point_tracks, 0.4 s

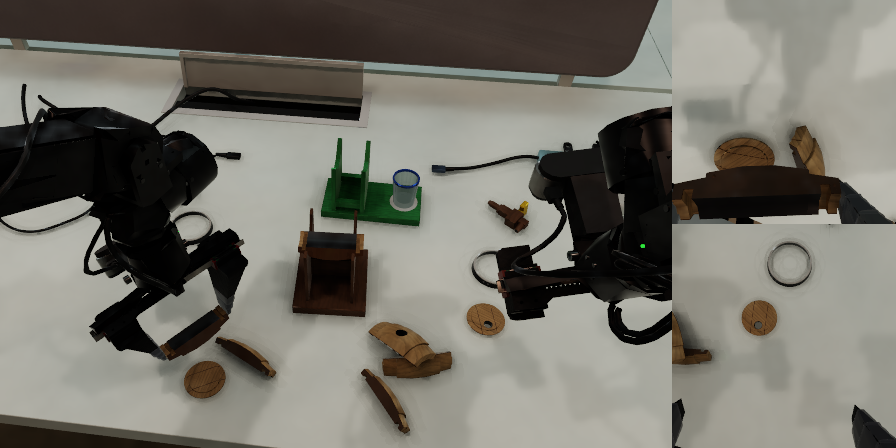R 215 58 557, -6 25 97, 99 -11 9, 88. L -156 115 649, 16 75 64, 74 -52 43, 80. Camera 611, 0 -69 -73
0: (633.9, 262.0, 0.441)
1: (509.6, 293.2, 0.553)
2: (619.1, 279.0, 0.562)
10: (154.1, 249.7, 0.572)
11: (230.4, 302.7, 0.670)
12: (153.7, 357.1, 0.628)

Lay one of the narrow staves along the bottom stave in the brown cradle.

0: (641.1, 267.2, 0.457)
1: (517.0, 299.5, 0.566)
2: (622.0, 284.1, 0.578)
10: (185.4, 235.5, 0.545)
11: (252.5, 281.6, 0.652)
12: (177.8, 319.7, 0.630)
